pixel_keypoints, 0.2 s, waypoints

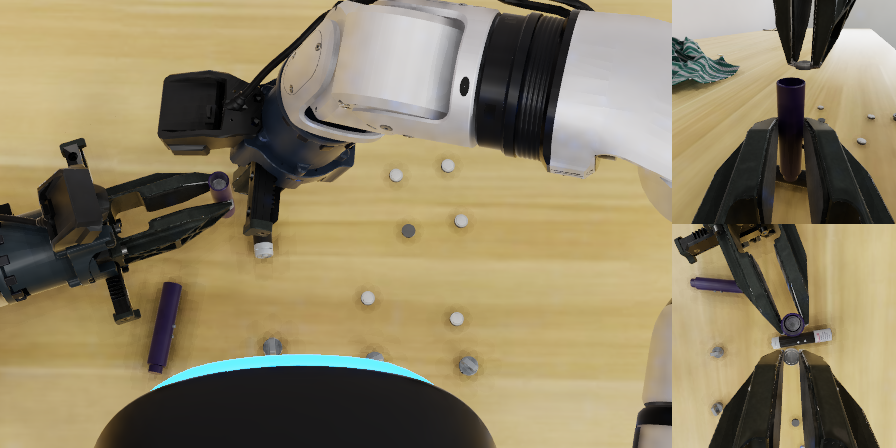R -51 -28 778, -37 26 89, 7 -95 31, 8. L -77 -17 814, 95 -30 10, 32 91 -28, 12. Camera 842, 1 -30 -95

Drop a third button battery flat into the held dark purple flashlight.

R485319496407451496411396495 L189547500381481502371438498
